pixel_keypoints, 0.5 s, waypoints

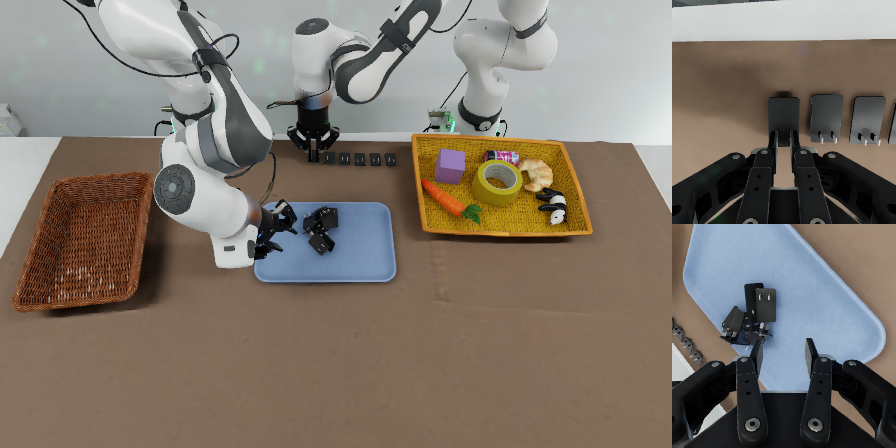R -108 31 935, 36 23 90, -65 75 7, 45. L -58 -180 1164, -3 66 75, 100 2 2, 15. Camera 868, 2 -58 -81

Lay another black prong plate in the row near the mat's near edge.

R420503499460502499438540499 L478341501483399501474398501
